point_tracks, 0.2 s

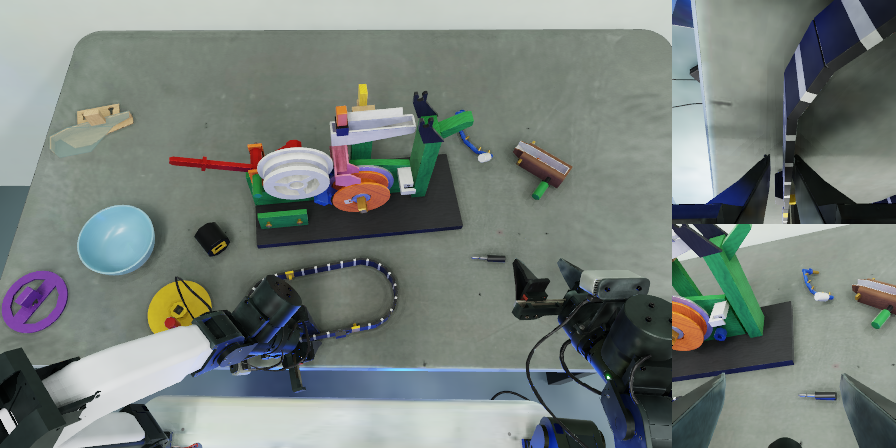R 286 59 686, -22 -59 77, 96 2 29, 69. L -33 193 831, 52 24 82, -21 -89 40, 14. Camera 851, -1 -43 -90
0: (595.4, 332.2, 0.593)
1: (514.0, 266.6, 0.673)
2: (567.6, 266.3, 0.699)
10: (272.0, 334.1, 0.732)
11: (314.5, 328.2, 0.837)
12: (318.5, 348.2, 0.824)

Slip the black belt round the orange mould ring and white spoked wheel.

0: (595.4, 332.1, 0.593)
1: (513.9, 266.5, 0.673)
2: (567.8, 266.3, 0.699)
10: (269.7, 338.2, 0.737)
11: (312.0, 338.0, 0.840)
12: (314.2, 349.6, 0.831)
